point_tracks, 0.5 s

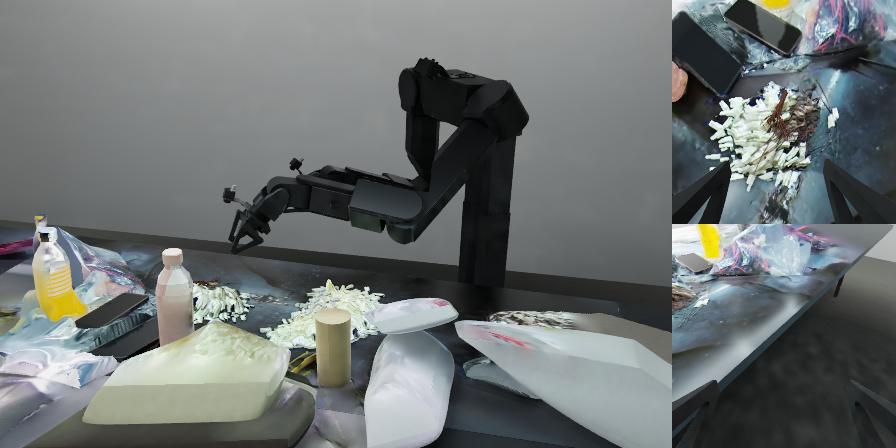R -161 -60 2159, -87 47 -15, -34 -34 88, 99. L -247 47 1780, -66 74 14, -21 -36 91, 70. Camera 811, 0 -94 -34
0: (316.7, 184.8, 2.178)
1: (287.0, 210.2, 2.107)
2: (275.8, 197.5, 2.212)
10: (266.5, 206.7, 1.763)
11: (233.0, 236.4, 1.821)
12: (236.1, 250.6, 1.739)

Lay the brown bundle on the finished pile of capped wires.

0: (317.0, 185.3, 2.176)
1: (287.3, 210.8, 2.105)
2: (276.1, 198.1, 2.210)
10: (269.6, 208.4, 1.765)
11: (236.4, 238.3, 1.823)
12: (239.4, 252.3, 1.740)
